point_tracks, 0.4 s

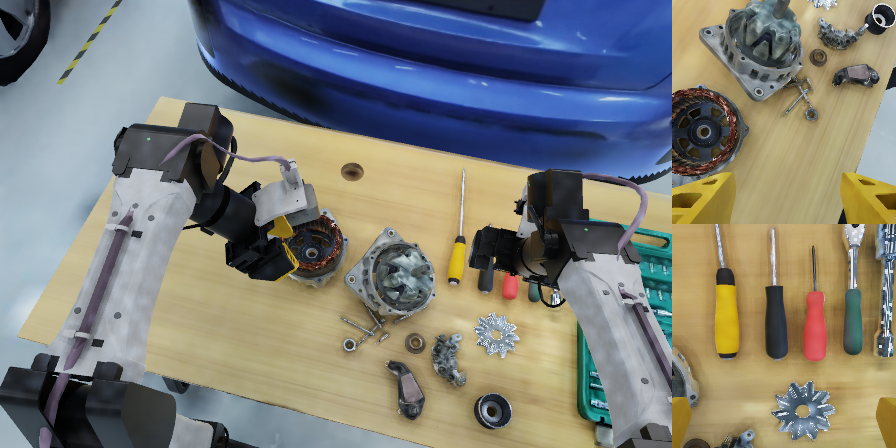R 290 61 726, 11 15 98, 96 22 -14, 93. L -68 32 627, 59 41 69, 20 76 -62, 53. Camera 824, 0 -48 -88
0: (539.2, 255.5, 0.608)
1: (479.3, 253.6, 0.734)
2: (550.4, 270.1, 0.717)
10: (221.7, 210.0, 0.543)
11: (291.0, 268.2, 0.604)
12: (284.0, 227.4, 0.649)

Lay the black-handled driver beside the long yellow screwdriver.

0: (544.7, 252.9, 0.595)
1: (481.7, 248.6, 0.721)
2: (554.0, 265.8, 0.707)
10: (221.8, 210.0, 0.543)
11: (291.1, 268.2, 0.604)
12: (284.2, 227.3, 0.649)
